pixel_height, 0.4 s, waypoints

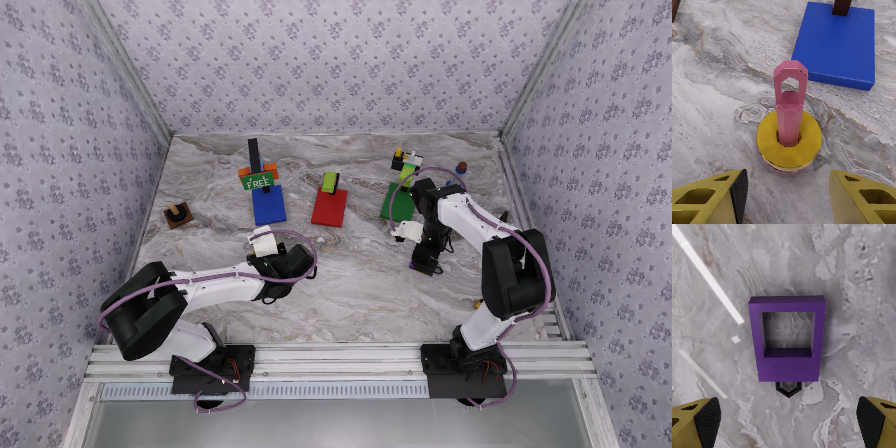R 244 895 421, 10 99 -6, 44 1 90, 71. L -193 883 432, -33 58 74, 91 0 41, 42. Camera 957, -1 86 50, 100 1 0

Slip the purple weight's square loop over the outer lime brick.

R430258056500500500501 L266251073500500500499
